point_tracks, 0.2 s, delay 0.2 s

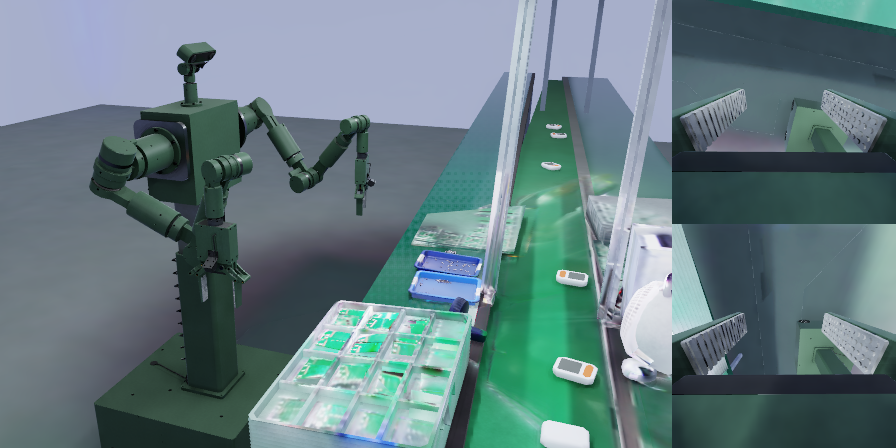R -288 200 1552, 0 94 34, -94 -12 32, 85. L 96 -48 2365, 0 94 34, -18 34 -92, 85. Base. Head 0 36. Camera 901, 0 -94 -34
0: (218.2, 259.8, 1.511)
1: (240.0, 307.0, 1.535)
2: (203.2, 300.5, 1.569)
10: (361.7, 181.3, 2.324)
11: (359.2, 216.0, 2.316)
12: (363.0, 207.2, 2.414)
base: (0.000, 0.000, 0.000)
head: (0.000, 0.620)

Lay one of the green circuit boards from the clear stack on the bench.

0: (218.3, 259.8, 1.511)
1: (240.1, 307.0, 1.535)
2: (203.2, 300.5, 1.569)
10: (361.8, 181.3, 2.324)
11: (359.3, 216.0, 2.317)
12: (363.0, 207.2, 2.414)
base: (0.017, 0.010, 0.000)
